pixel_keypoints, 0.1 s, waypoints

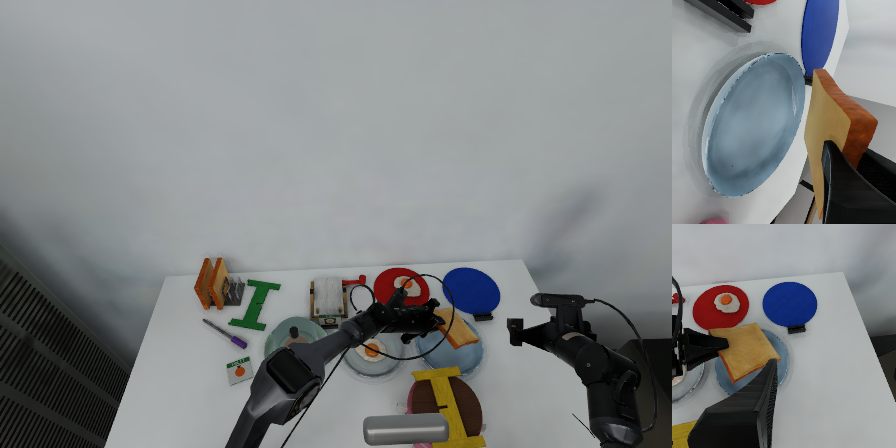R 422 212 755, 7 -2 100, 100 2 -7, 98. L 264 256 929, 81 19 55, 45 -80 -40, 11. Camera 959, -2 -70 -71

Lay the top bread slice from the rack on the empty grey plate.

R731679500668648500729652500 L570647503604647504600656500
